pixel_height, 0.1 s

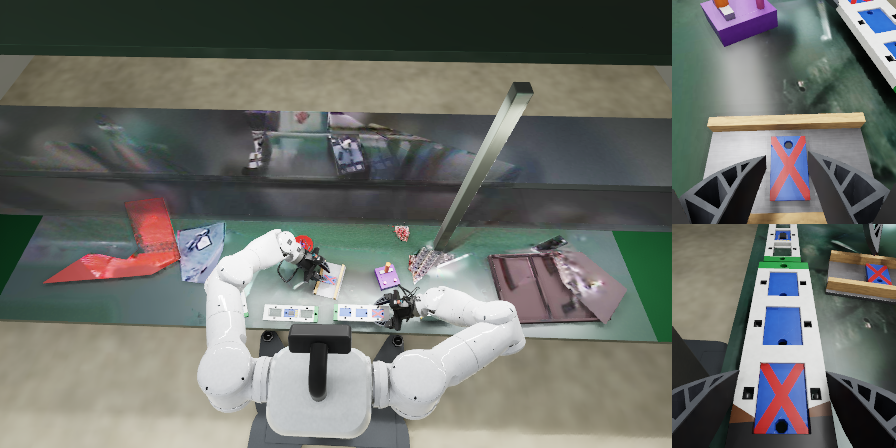R 156 1335 391, -79 61 3, 4 0 100, 62. L -46 1329 546, 65 74 -17, -25 0 -97, 40. Camera 1377, 0 86 51, 100 1 0

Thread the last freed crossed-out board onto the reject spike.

R379314042500500500486 L327277034500500500499
